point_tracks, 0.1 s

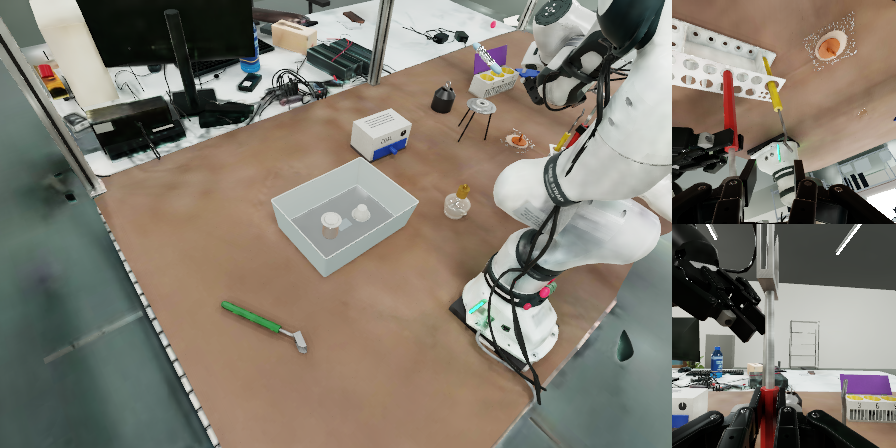R 711 -274 1029, -54 -76 36, 83 -41 38, 16. L 658 -352 996, 60 24 76, -17 -89 41, 38. Camera 788, 7 -65 -76
0: (617.2, 157.9, 0.986)
1: (579.4, 130.8, 1.022)
2: (586.6, 126.9, 1.036)
10: (567.6, 73.7, 0.905)
11: (567.6, 90.1, 1.008)
12: (576.9, 105.6, 0.984)

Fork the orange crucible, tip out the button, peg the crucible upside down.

0: (614.1, 161.4, 0.995)
1: (578.7, 133.2, 1.034)
2: (582.6, 131.2, 1.042)
